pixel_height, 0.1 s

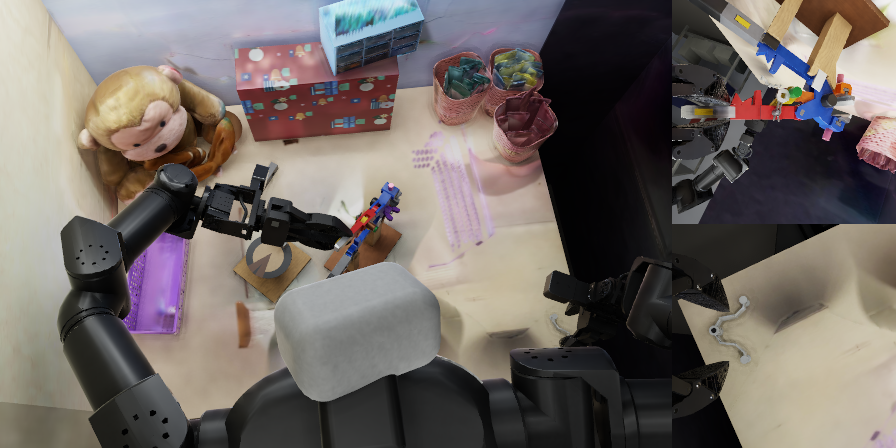R 467 1200 215, -10 100 -1, 34 4 94, 59. L 0 1036 365, 96 23 -14, 27 -90 36, 17. Camera 1266, -2 93 35, 100 2 0

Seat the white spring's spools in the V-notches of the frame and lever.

R568330064501498497501 L346237230500500500483
